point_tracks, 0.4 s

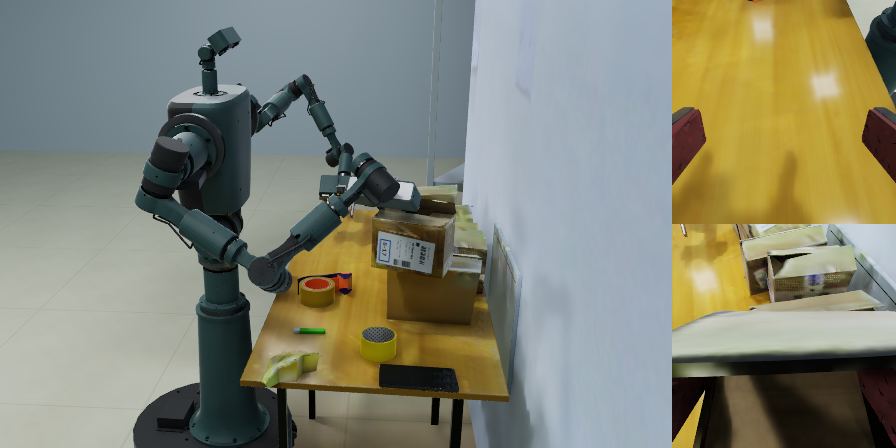R 141 -36 1634, 32 30 90, 92 13 -37, 57. L 12 -35 2271, -10 81 -57, -99 -4 11, 72. Camera 850, 0 -94 -34
0: (382.3, 191.7, 1.526)
1: (379.9, 207.0, 1.648)
2: (410.9, 211.0, 1.620)
10: (343.0, 184.9, 2.340)
11: (325.9, 212.8, 2.276)
12: (353.5, 213.8, 2.266)

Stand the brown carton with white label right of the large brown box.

0: (397.7, 208.9, 1.526)
1: (394.9, 222.8, 1.647)
2: (423.7, 226.2, 1.622)
10: (343.1, 184.9, 2.340)
11: (326.0, 212.8, 2.276)
12: (353.5, 213.8, 2.266)
